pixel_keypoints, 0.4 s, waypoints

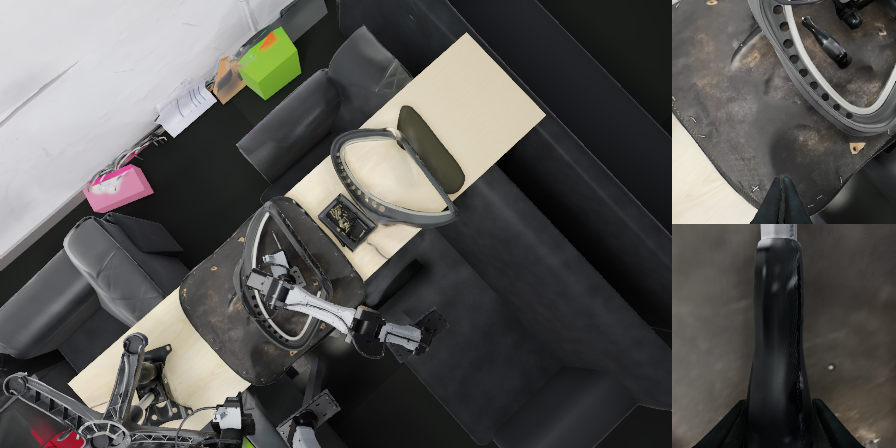R -143 168 1380, 7 -11 99, 89 -44 -11, 30. L -261 467 1147, -1 -63 78, 100 -3 -1, 0. Camera 1466, 0 -8 -100

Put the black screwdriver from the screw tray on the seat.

R448594502453581501458576503 L396826500408758500400758500
